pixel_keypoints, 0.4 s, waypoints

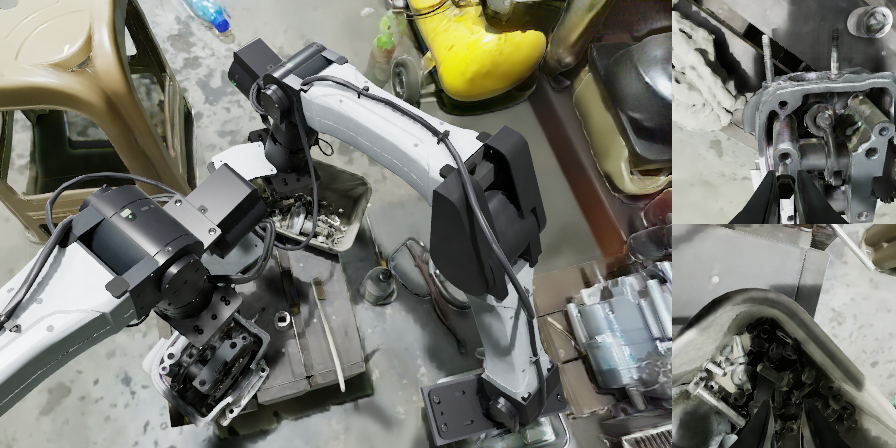R -96 -54 720, -30 45 84, -47 -84 28, 16. L -163 100 564, -10 36 93, 77 61 -15, 10. Camera 716, 11 -36 -93

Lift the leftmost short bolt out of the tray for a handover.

R454378500444464499432431501 L347587520372634515360619512
